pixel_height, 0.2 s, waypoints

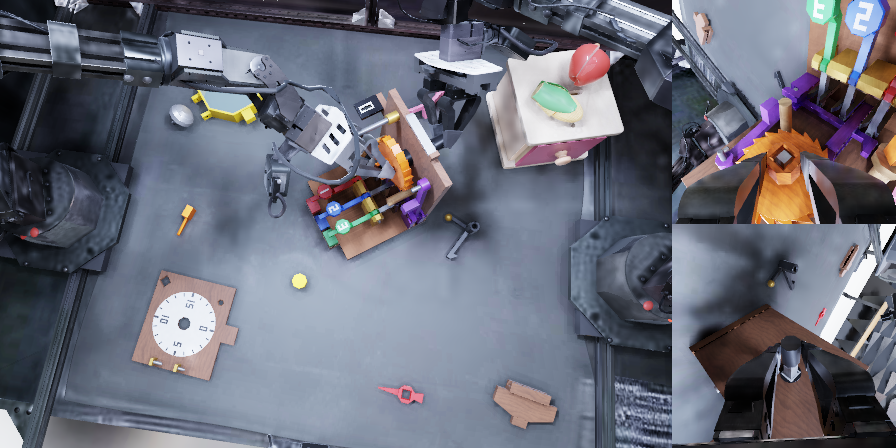R 148 578 264, 6 70 -71, 31 -69 -65, 18. L 58 579 218, 72 62 -33, -30 69 66, 23. Camera 718, -1 97 23, 100 1 0

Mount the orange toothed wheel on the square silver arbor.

R428147140500499503487 L383168139499499500488
